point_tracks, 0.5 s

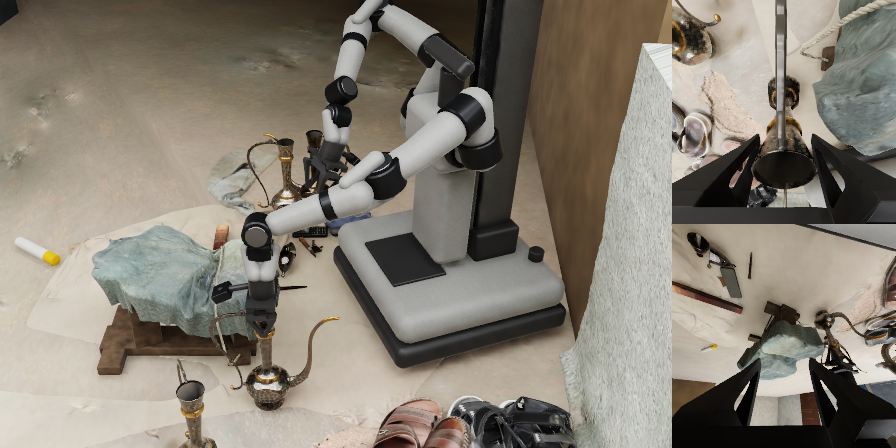R -51 -85 1877, -37 87 34, 50 49 -71, 61. L -161 224 1699, 1 82 57, 2 -57 82, 63. Camera 1393, 0 -83 -56
0: (333.2, 146.4, 1.837)
1: (307.8, 182.4, 1.906)
2: (323.5, 197.4, 1.848)
10: (261.2, 281.8, 1.631)
11: (266.4, 311.2, 1.734)
12: (262.9, 336.0, 1.665)

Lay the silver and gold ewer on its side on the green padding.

10: (261.4, 281.4, 1.629)
11: (265.6, 318.4, 1.710)
12: (264.4, 327.6, 1.684)
